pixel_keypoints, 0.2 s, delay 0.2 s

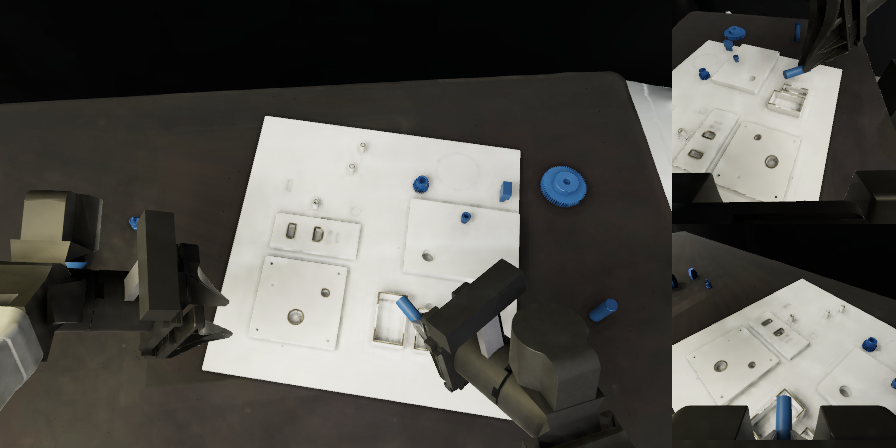R 101 116 658, -54 -42 73, 78 -56 26, 10. L -129 105 641, 83 10 55, 18 88 -44, 34. Camera 735, 1 -42 -91

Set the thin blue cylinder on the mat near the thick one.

R647711503545670485555644486 L297636476412690466411611469
